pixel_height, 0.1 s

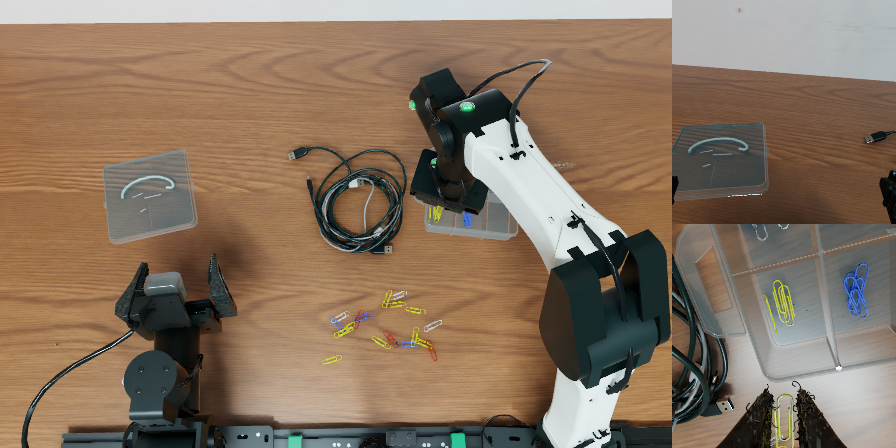R 134 798 319, 0 100 1, 94 1 -33, 7. L -238 731 200, -11 13 99, 99 -2 11, 86. Camera 897, -3 94 34, 100 3 0

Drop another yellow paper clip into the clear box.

R444196086497490499493 L179267166500500500500
